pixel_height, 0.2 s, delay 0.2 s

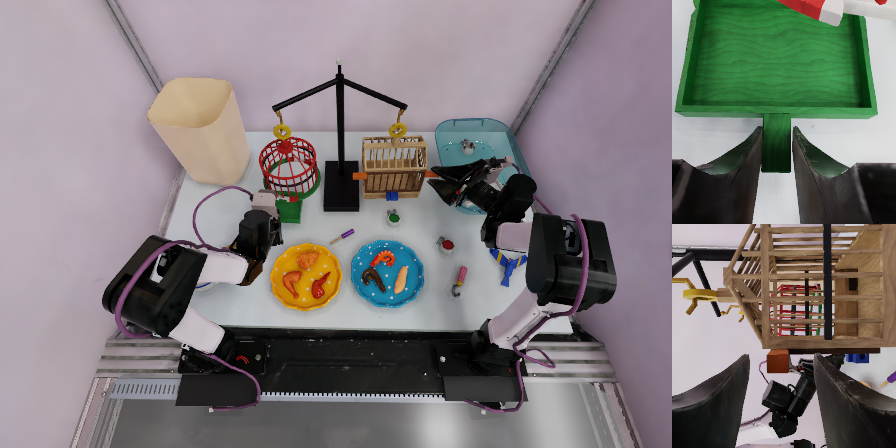R 232 645 524, -66 -1 75, 0 100 1, 45. L -200 798 479, 6 45 89, 100 1 -7, 20. Camera 849, -2 86 51, 100 3 0

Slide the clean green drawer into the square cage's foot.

R437174205501501499501 L284233074496488501480
